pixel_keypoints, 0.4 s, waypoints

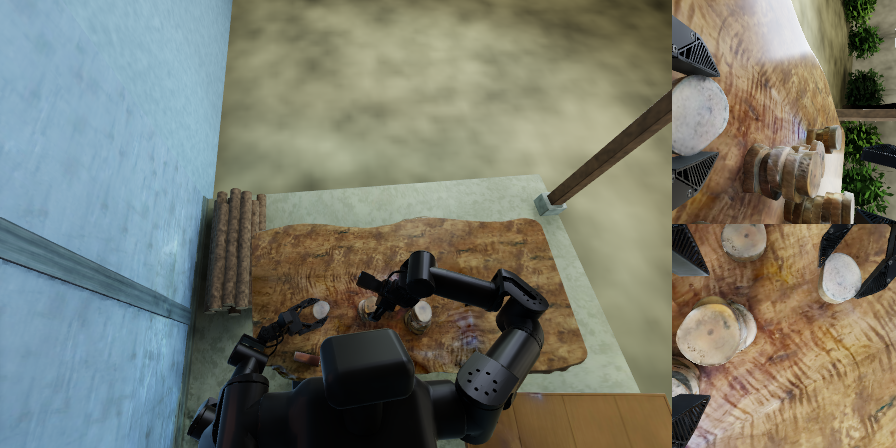R 142 289 1148, -22 34 91, 41 -82 40, 99. L -54 340 1240, 82 -25 51, 48 79 -38, 69. Camera 1310, 0 -44 -90

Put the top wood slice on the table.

R550610500533637502544598498 L460645502491640504483615500
